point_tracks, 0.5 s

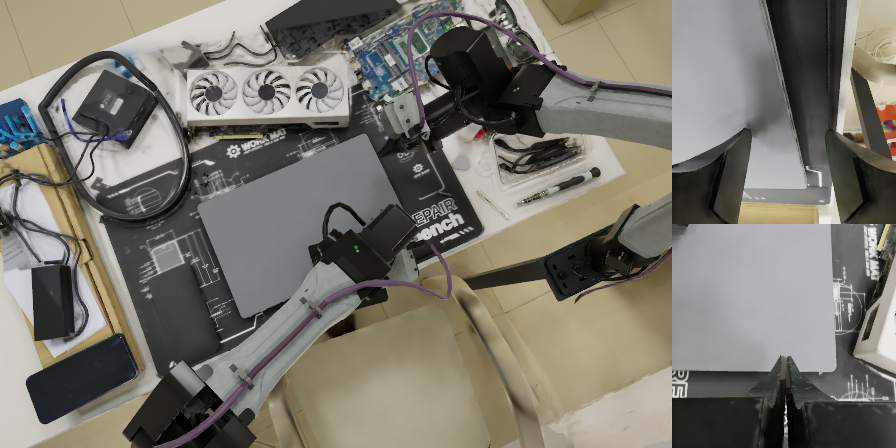R 80 -117 755, -81 40 43, -41 -91 6, 0. L -18 94 776, -4 14 99, 25 96 -12, 61. Camera 812, 0 -19 -98
0: (452.0, 116.5, 0.703)
1: (387.3, 158.2, 0.754)
2: (382.2, 147.3, 0.755)
10: (326.8, 278.3, 0.657)
11: (331.4, 303.1, 0.771)
12: (319.5, 256.6, 0.781)

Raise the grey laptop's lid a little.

0: (393.9, 123.1, 0.724)
1: (334.1, 162.4, 0.774)
2: (329.2, 151.6, 0.775)
10: (324.9, 279.8, 0.655)
11: (328.2, 294.8, 0.775)
12: (316.4, 248.6, 0.774)
